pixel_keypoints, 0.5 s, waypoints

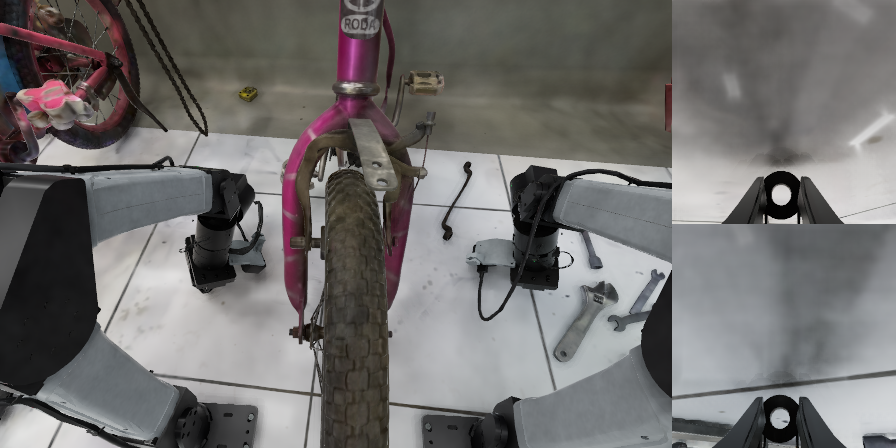R 376 108 554, 44 59 68, 34 -81 48, 18. L -254 116 565, -38 66 64, 45 74 -50, 18. Camera 564, -2 -51 -86

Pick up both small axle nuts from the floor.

R693533517693595513693572508 L380527511374592515370572508
